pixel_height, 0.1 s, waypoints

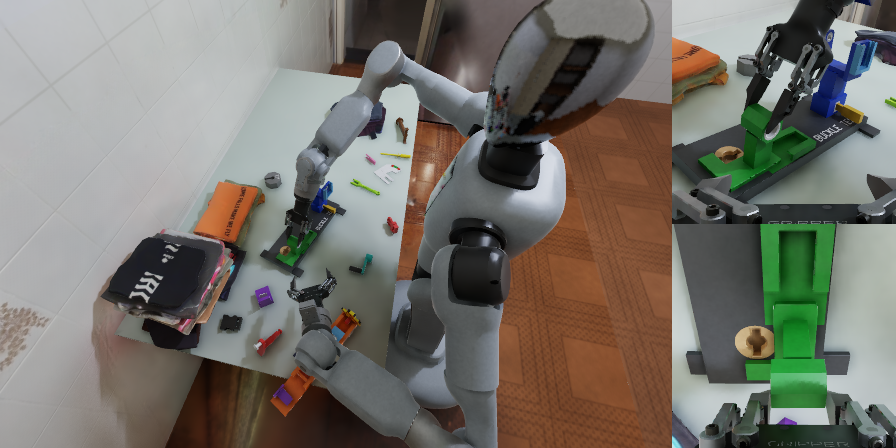R -150 939 571, -26 86 -44, 86 0 -50, 40. L -81 895 433, -14 41 90, 96 -16 22, 102. Camera 1041, 0 82 57, 100 0 0

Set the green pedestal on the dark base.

R294240103500501500460 L310272146500500500500
